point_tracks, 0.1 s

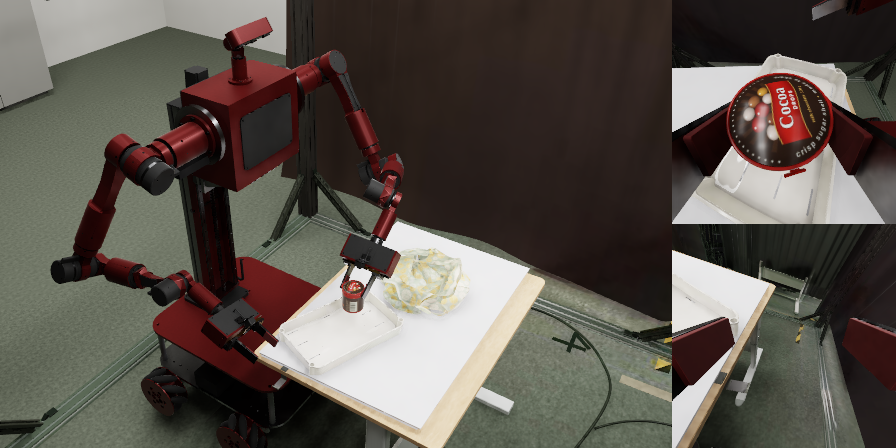R -189 325 1656, 77 60 -22, -44 25 -86, 92. L 52 188 1834, -43 89 -16, -83 -32 46, 64. Camera 1327, 0 -83 -56
0: (229.2, 319.9, 1.683)
1: (274.4, 340.3, 1.704)
2: (251.1, 358.4, 1.608)
10: (371.7, 252.0, 1.853)
11: (341.9, 284.0, 1.853)
12: (366.6, 294.7, 1.815)

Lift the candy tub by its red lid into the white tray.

10: (372.0, 255.0, 1.860)
11: (348.4, 289.6, 1.852)
12: (361.2, 295.1, 1.832)
